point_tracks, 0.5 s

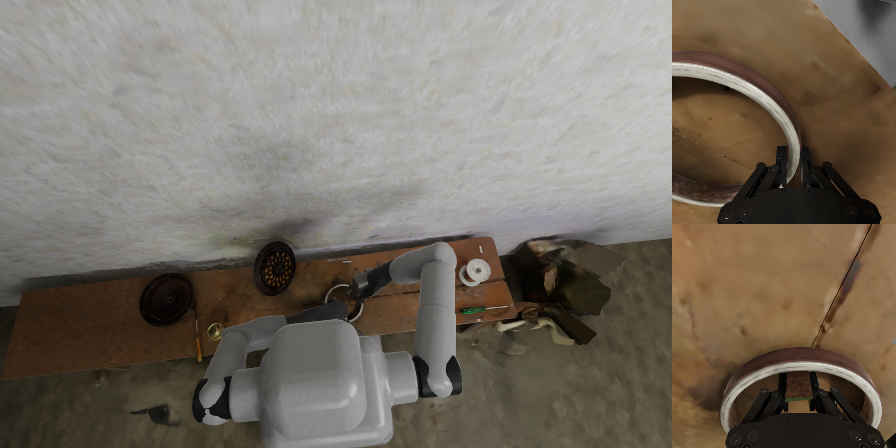R 79 307 1362, -7 43 90, 44 82 -36, 17. L -22 377 1331, -8 32 94, -68 67 -29, 11. Camera 1393, -1 -39 -92
0: (358.4, 289.9, 1.254)
1: (352.7, 293.2, 1.369)
2: (356.8, 301.0, 1.355)
10: (332.8, 314.0, 1.217)
11: (328.0, 318.7, 1.326)
12: (333.3, 313.0, 1.335)

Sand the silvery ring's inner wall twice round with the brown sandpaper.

0: (358.1, 290.4, 1.252)
1: (353.2, 295.2, 1.364)
2: (355.4, 299.5, 1.357)
10: (330.9, 313.1, 1.221)
11: (324.3, 319.6, 1.327)
12: (333.3, 309.6, 1.343)
